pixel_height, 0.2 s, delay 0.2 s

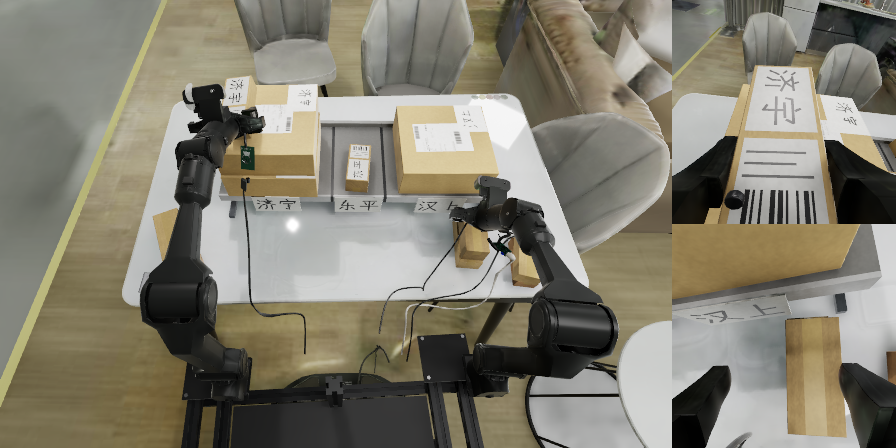R 340 808 478, -8 88 48, 99 14 -9, 83. L -225 592 622, 7 43 90, 99 -13 -2, 62. Camera 954, -1 87 50, 100 1 0

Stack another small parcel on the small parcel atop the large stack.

R478216144504495488501 L229112356505499510489
